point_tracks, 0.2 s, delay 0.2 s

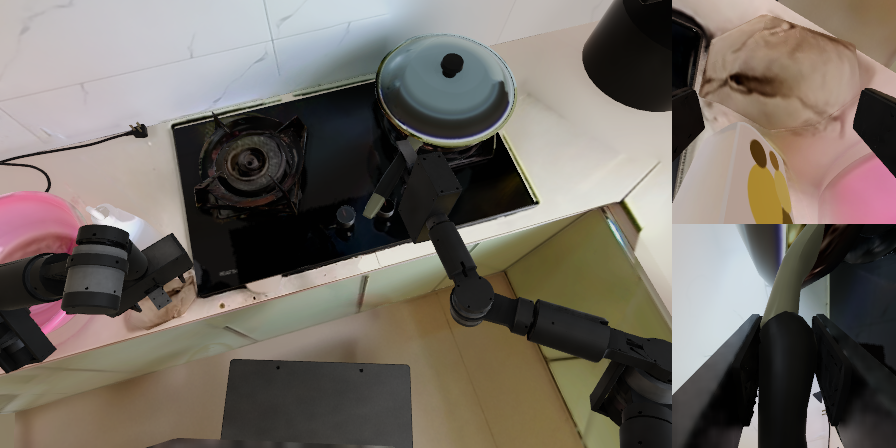R 128 -138 755, -28 -82 50, -7 54 84, 24. L -350 132 775, -18 38 91, -76 54 -37, 86. Camera 832, -2 -37 -93
0: (427.3, 201.8, 0.695)
1: (405.0, 144.4, 0.737)
2: (400.1, 160.1, 0.774)
10: (142.0, 275.3, 0.665)
11: (133.2, 307.6, 0.755)
12: (182.9, 275.2, 0.794)

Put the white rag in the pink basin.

0: (427.4, 201.8, 0.695)
1: (403.7, 148.8, 0.747)
2: (401.4, 156.0, 0.764)
10: (148.9, 278.0, 0.685)
11: (138.8, 309.5, 0.774)
12: (187.1, 277.9, 0.814)
